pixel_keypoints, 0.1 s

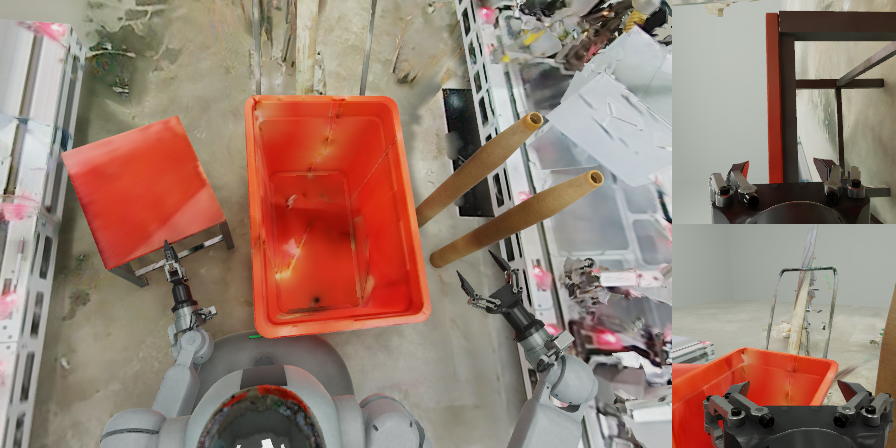R 316 87 926, -53 -78 33, 84 -45 29, 96. L -482 64 1170, -34 -92 22, -16 29 95, 73. Camera 1533, 17 -29 -94

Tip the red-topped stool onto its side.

R672623500617576499657538501 L344583504336531504329518504
